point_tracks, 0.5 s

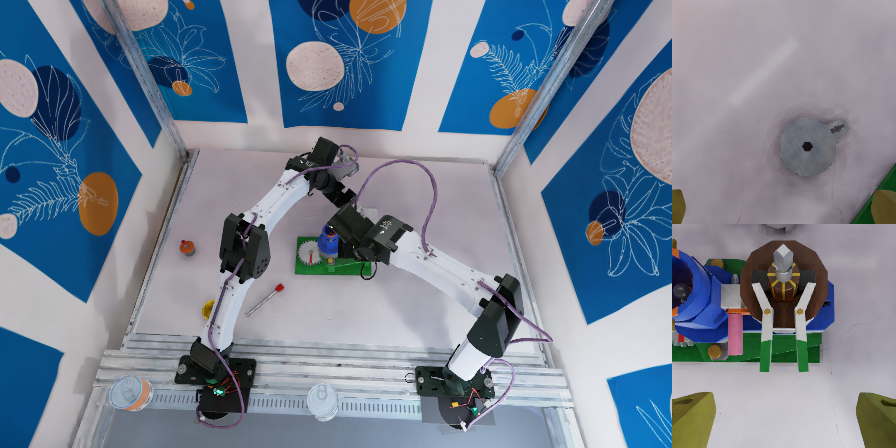R 65 58 908, -3 5 100, 100 2 3, 67. L 12 -105 1079, 41 12 90, 66 64 -39, 88. Camera 991, 3 -55 -84
0: (366.3, 247.1, 0.788)
1: (344.1, 246.2, 0.906)
2: (377.7, 246.8, 0.909)
10: (322.4, 180.8, 0.970)
11: (351.7, 200.8, 1.057)
12: (328.3, 179.6, 1.100)

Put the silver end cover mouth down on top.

10: (328.9, 194.6, 1.012)
11: (354.7, 214.8, 1.101)
12: (331.9, 194.1, 1.143)
